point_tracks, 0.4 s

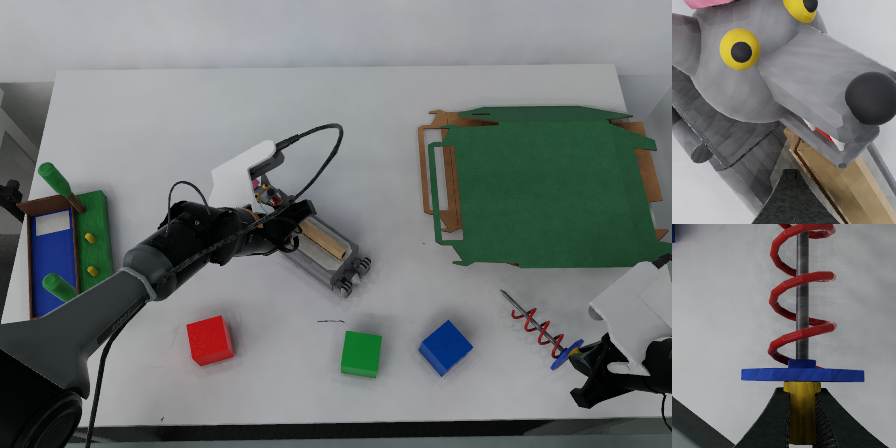R 312 172 756, -26 16 95, 80 -51 30, 13. L -72 13 846, 31 4 95, 86 -43 -26, 0. Camera 850, -1 -42 -91
0: (657.6, 366.7, 0.642)
1: (575.5, 368.4, 0.751)
2: (593.4, 353.1, 0.761)
10: (246.4, 230.6, 0.732)
11: (291.0, 230.3, 0.844)
12: (279.1, 236.4, 0.849)

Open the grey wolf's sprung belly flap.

0: (649.4, 369.6, 0.660)
1: (569.9, 371.5, 0.768)
2: (580.0, 362.6, 0.775)
10: (244.0, 241.9, 0.747)
11: (285.4, 247.2, 0.859)
12: (273.3, 253.1, 0.863)
